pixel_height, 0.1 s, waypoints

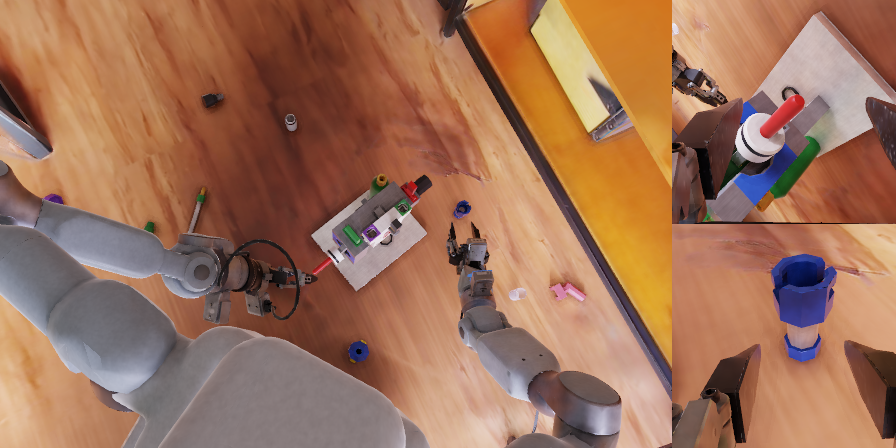R 312 1381 296, 0 50 87, 100 -1 1, 48. L -71 1182 144, 59 81 6, -80 56 21, 66. Camera 1427, 0 98 21, 100 0 0

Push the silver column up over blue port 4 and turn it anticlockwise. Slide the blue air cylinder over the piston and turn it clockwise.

R462225046499500499501 L304293230471481502501
